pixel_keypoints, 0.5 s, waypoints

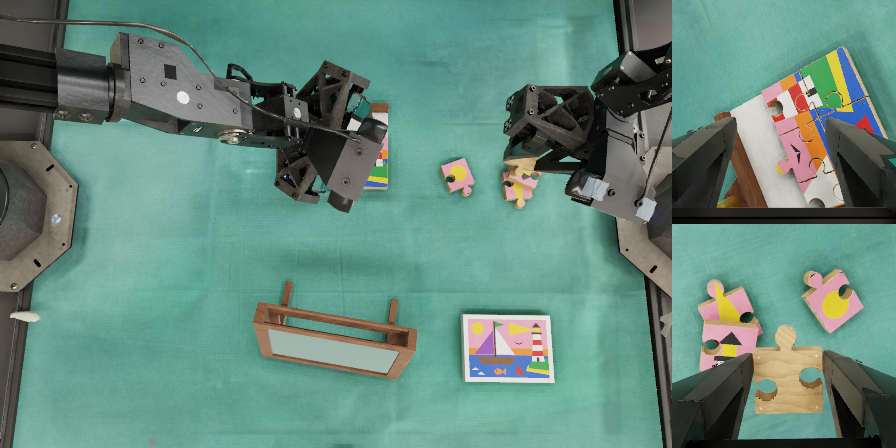R 231 -77 598, -30 29 91, -93 -30 -21, 37. L 29 -98 612, 61 3 79, -40 88 27, 47. Camera 664, 0 -19 -98

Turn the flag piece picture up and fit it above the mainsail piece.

R753392470660420465636420435 L412373468489421460522366402
